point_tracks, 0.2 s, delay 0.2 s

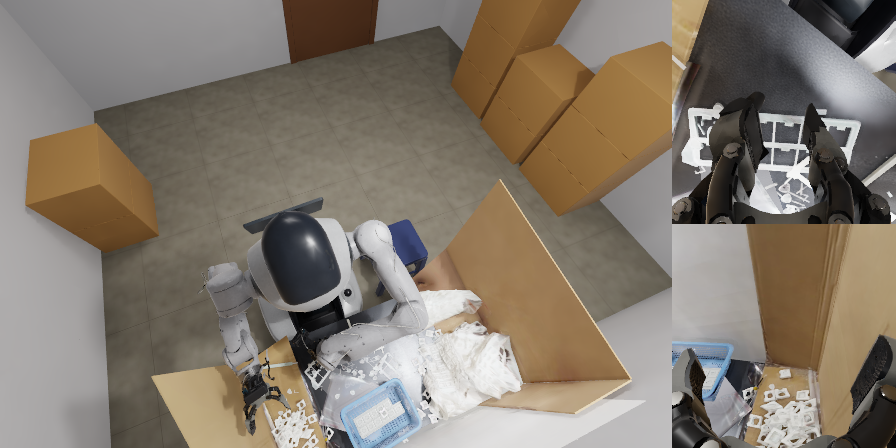R -196 615 976, 53 75 -40, -85 48 -23, 121. L -81 520 1342, -28 27 92, 55 -74 39, 30. Camera 1479, 0 -47 -89
0: (255.7, 386.3, 1.024)
1: (292.4, 409.4, 0.992)
2: (251.6, 437.8, 0.960)
10: (323.9, 349.3, 1.231)
11: (320.3, 341.4, 1.351)
12: (313.6, 351.9, 1.332)

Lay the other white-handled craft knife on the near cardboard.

10: (336.5, 344.9, 1.239)
11: (334.3, 336.5, 1.361)
12: (325.7, 345.2, 1.345)
